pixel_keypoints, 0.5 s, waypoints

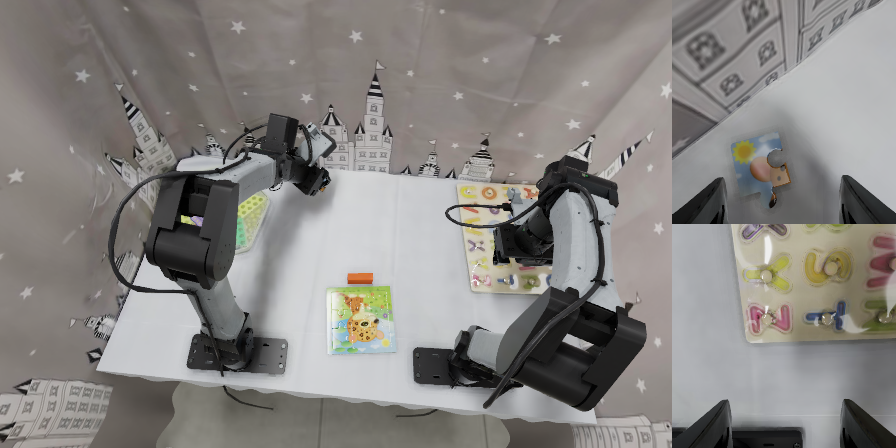R 344 71 747, 0 47 88, 100 5 -3, 54. L -43 -122 915, 46 -4 89, 71 62 -34, 55. Camera 827, 0 -47 -88

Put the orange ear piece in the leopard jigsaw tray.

R702512500652552500694555500 L459433544491445552466428543
